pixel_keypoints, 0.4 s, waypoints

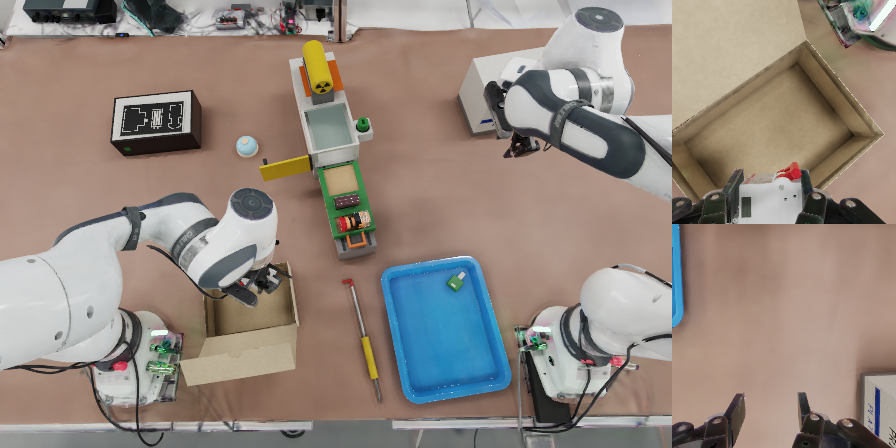R 393 -184 920, 1 35 94, -19 -92 35, 44. L -200 140 940, -19 50 84, -88 -47 8, 45. Camera 1053, -1 -35 -94

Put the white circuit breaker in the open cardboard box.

R692334500674397502665366499 L423579570419604561427613562
